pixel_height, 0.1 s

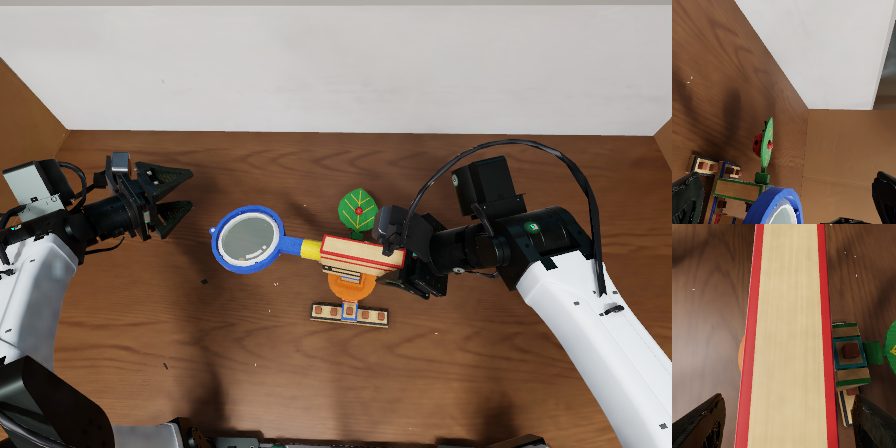R 69 523 225, -69 71 16, 23 0 97, 59. L -263 499 349, 71 32 62, 32 -94 11, 79. Camera 754, -2 87 49, 100 2 0

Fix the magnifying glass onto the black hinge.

R388263231500501499457 L185191255500500500501
